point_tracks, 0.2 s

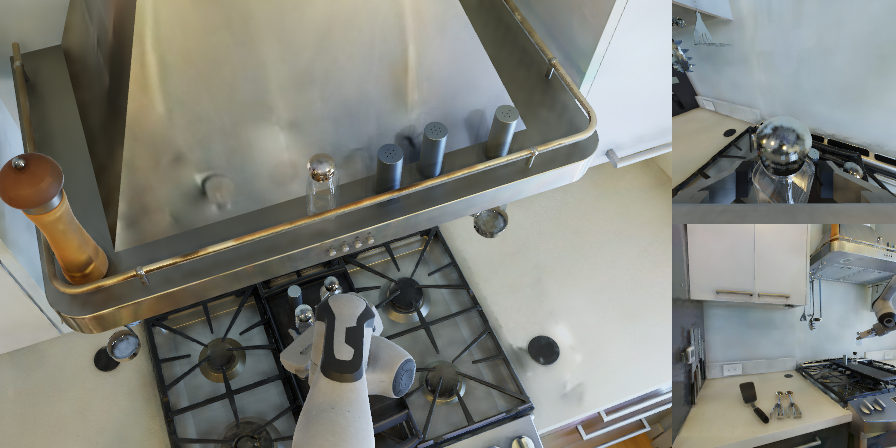R -59 196 1386, -62 -23 75, 70 -59 40, 49. Camera 1566, -1 -53 -85
0: (344.4, 343.5, 1.297)
1: (294.1, 333.1, 1.372)
2: (318.8, 310.9, 1.400)

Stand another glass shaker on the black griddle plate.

0: (342.5, 332.4, 1.358)
1: (296.2, 321.1, 1.436)
2: (318.3, 301.3, 1.460)
